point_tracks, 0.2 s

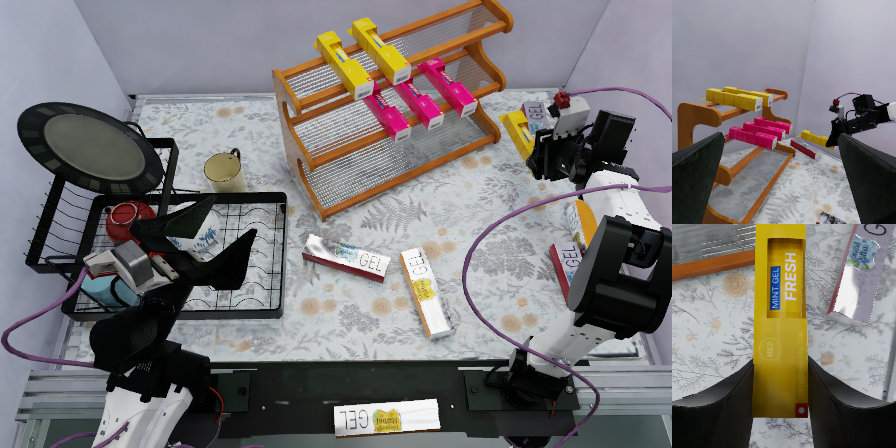R 421 -136 1005, -21 -42 88, 96 -24 11, 36. L -155 -9 680, 49 -85 -18, 71 52 -47, 91. Camera 941, -2 -50 -86
0: (574.7, 178.5, 0.899)
1: (525.3, 162.0, 1.002)
2: (549.9, 156.0, 1.008)
10: (189.1, 287.8, 0.702)
11: (251.0, 238.6, 0.653)
12: (203.3, 198.5, 0.706)

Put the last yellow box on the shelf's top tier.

0: (582.8, 153.2, 0.836)
1: (528.9, 134.7, 0.933)
2: (551.4, 128.2, 0.940)
10: (189.0, 287.8, 0.702)
11: (250.9, 238.6, 0.653)
12: (203.2, 198.4, 0.705)
